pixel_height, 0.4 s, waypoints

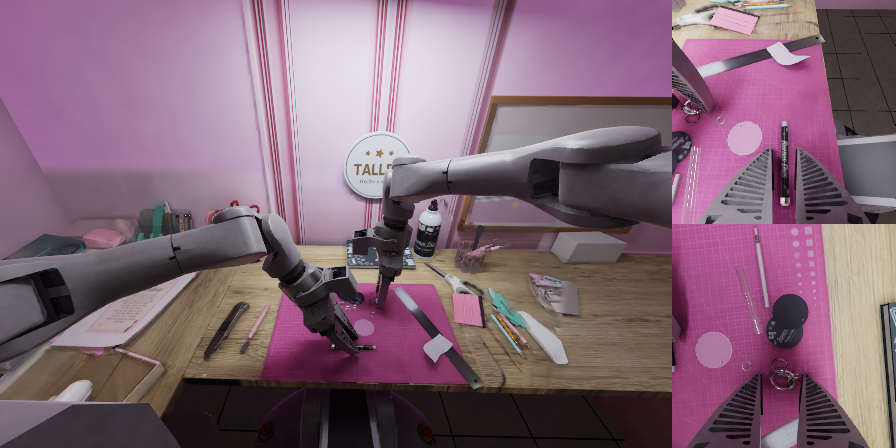R 123 562 554, -6 100 0, 13 0 99, 51. L 39 559 406, 50 87 -1, -2 0 -100, 29. Base. Camera 584, 0 51 86, 100 0 0

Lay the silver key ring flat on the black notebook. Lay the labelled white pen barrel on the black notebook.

R380297020500500500499 L353343024500500500501 B500500500
